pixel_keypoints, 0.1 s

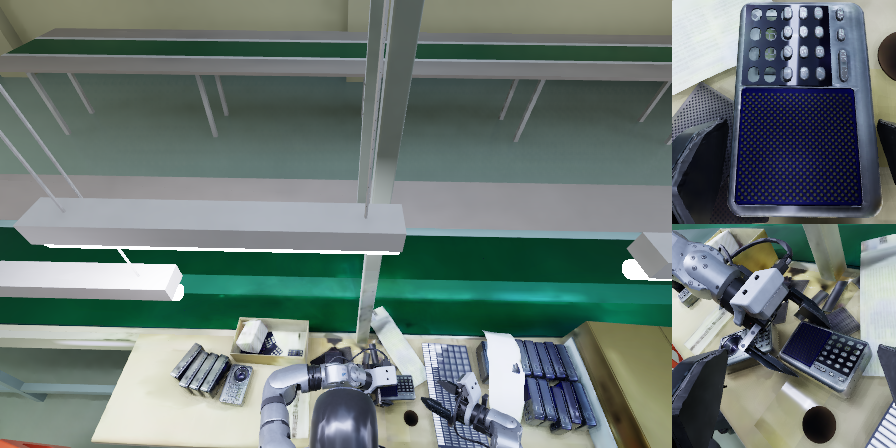R 251 431 849, -73 -16 66, 68 -14 72, 80. L 157 487 983, 71 45 54, 2 75 -66, 79. Camera 1073, 0 -69 -72

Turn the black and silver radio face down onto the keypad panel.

R644787500587765500605735500 L525733505555774502550716507
